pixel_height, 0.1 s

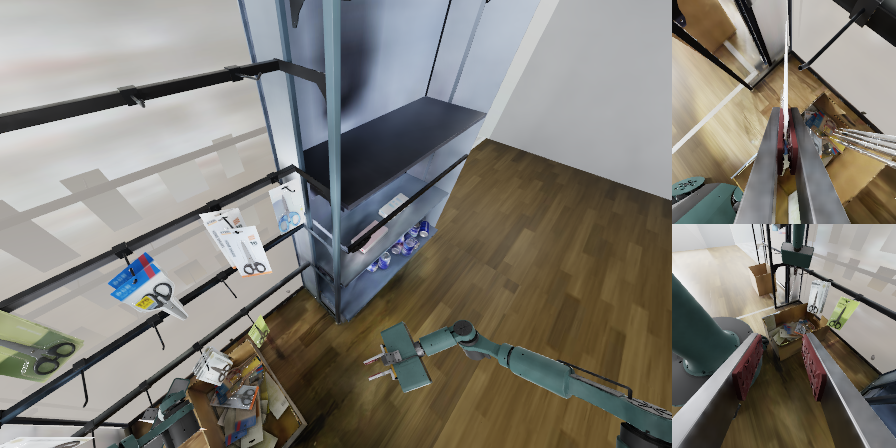R 97 763 140, -85 48 -23, -26 0 96, 30. L -533 927 37, -51 86 -9, 1 11 99, 2. Base. Camera 1383, 0 73 68, 100 0 0

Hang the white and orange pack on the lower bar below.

R371369620500500500499 L165418453500500500498 B500500500
